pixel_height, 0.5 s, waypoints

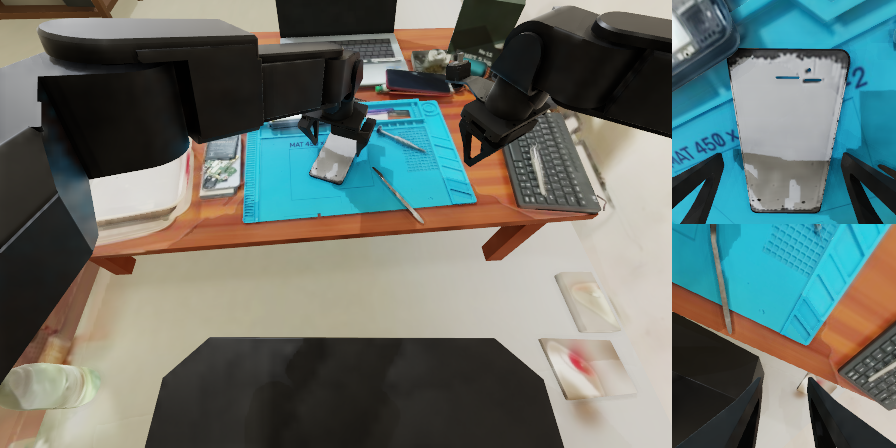R 226 355 331, -1 100 -1, 84 1 55, 35. L 2 460 452, 0 100 1, 94 0 -34, 92. Base. Camera 484, 0 87 50, 100 0 0

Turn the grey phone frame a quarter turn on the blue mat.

R479154129500500500501 L337144023501500500499 B500500500
